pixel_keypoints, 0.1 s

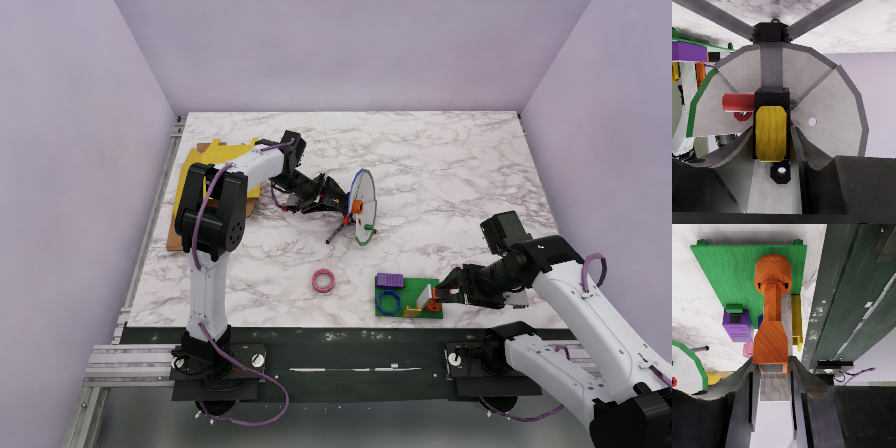R 235 150 755, -31 44 84, -5 88 -48, 24. L 20 -47 877, 76 47 44, 27 -85 45, 26. Camera 848, 0 -48 -88

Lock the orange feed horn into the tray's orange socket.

R643578504608599496608612511 L471435500509468493508477506
